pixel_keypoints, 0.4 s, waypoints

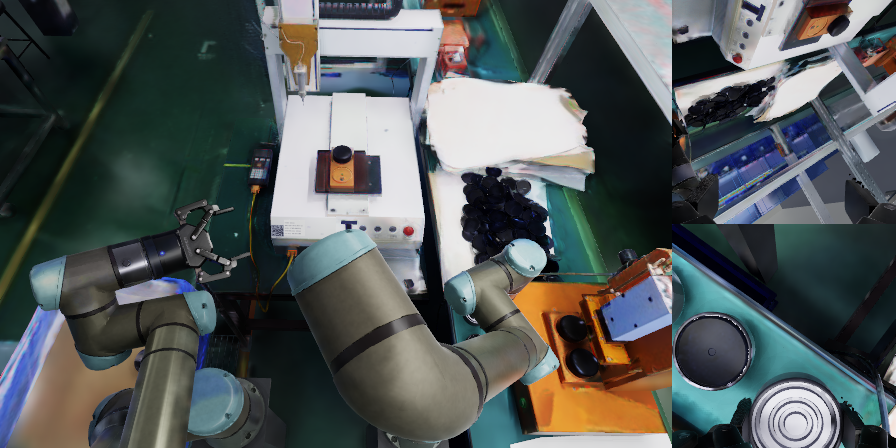R 362 233 985, -1 55 84, -55 -70 45, 62. L -184 14 733, 82 -27 50, -31 -95 0, 87. Camera 993, 1 -54 -84

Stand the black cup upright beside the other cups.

R652610517643645525631627506 L342539500396469500414552500
